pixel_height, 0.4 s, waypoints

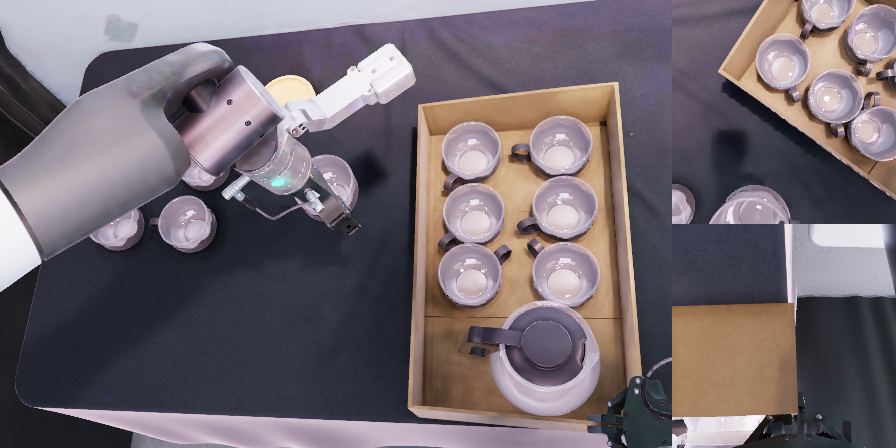R 83 792 77, -70 71 8, -12 0 -99, 3. L -183 735 327, 15 98 9, 54 0 -84, 4. Camera 875, -23 90 37, 97 25 0

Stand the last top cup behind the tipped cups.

R601425083500499501497 L272222090500479500496
